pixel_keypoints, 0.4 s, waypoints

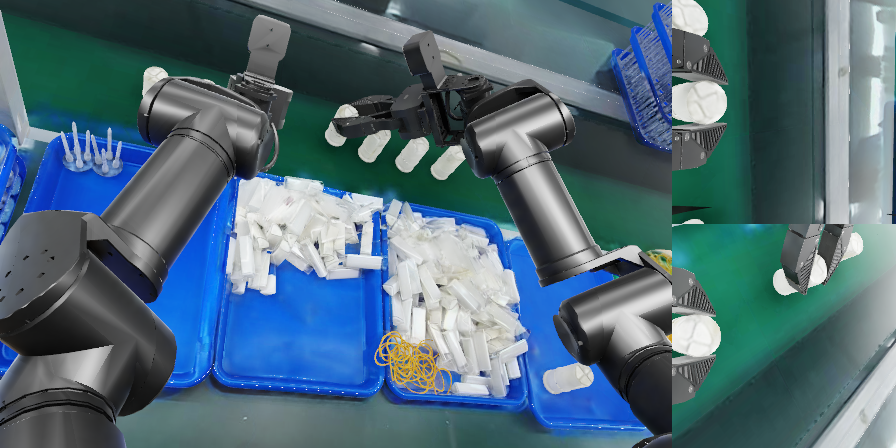R 17 -188 908, -78 -5 63, 49 -67 56, 38. L -131 -225 857, -16 -35 92, 93 25 26, 38. Camera 704, 35 -44 -83

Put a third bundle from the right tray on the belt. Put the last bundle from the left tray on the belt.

R558348525499360535505350511 L419337536423323525412318537
